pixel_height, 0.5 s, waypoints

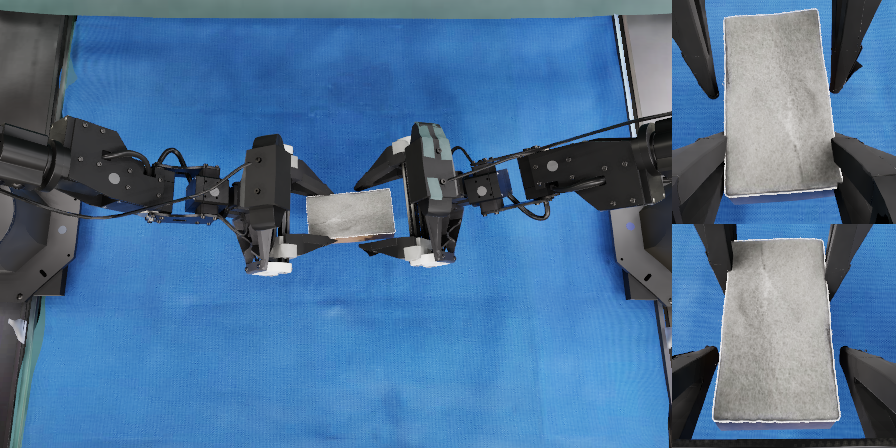R 39 591 142, -81 58 -7, -9 -1 100, 69. L -14 588 137, 82 57 0, 1 0 -100, 46. Camera 676, 0 98 21, 100 0 0

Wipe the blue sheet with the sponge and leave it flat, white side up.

R368215082500500501462 L326218086501500501485
